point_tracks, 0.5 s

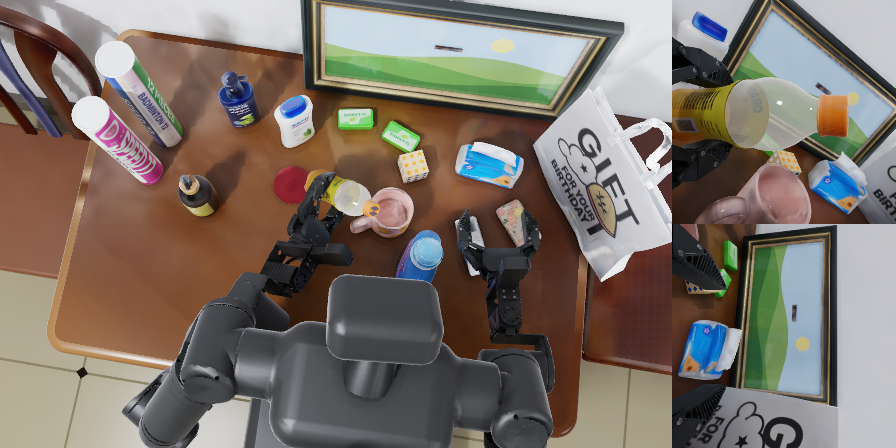R 324 -41 1349, 1 -90 43, 100 1 -1, 108. L 3 -84 1435, 44 -78 45, 45 63 63, 59. Camera 1534, -1 -20 -98
0: (503.1, 258.8, 1.298)
1: (465.3, 203.3, 1.350)
2: (529.2, 203.7, 1.349)
10: (311.4, 228.6, 1.382)
11: (345.5, 197.0, 1.461)
12: (328.7, 172.3, 1.410)

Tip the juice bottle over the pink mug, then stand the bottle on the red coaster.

10: (330.0, 215.4, 1.397)
11: (348.8, 171.9, 1.465)
12: (345.3, 158.6, 1.409)
